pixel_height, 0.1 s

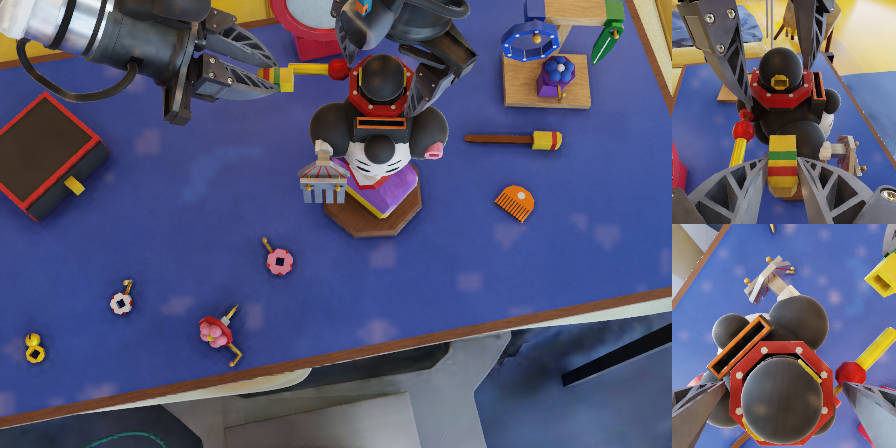R 49 609 372, -19 97 -16, -69 -2 72, 76. L -67 597 366, 82 57 0, 1 -1 -100, 17. Camera 1036, 0 94 34, 100 0 0

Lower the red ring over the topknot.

R387074433500500500501 L267077439500500500483
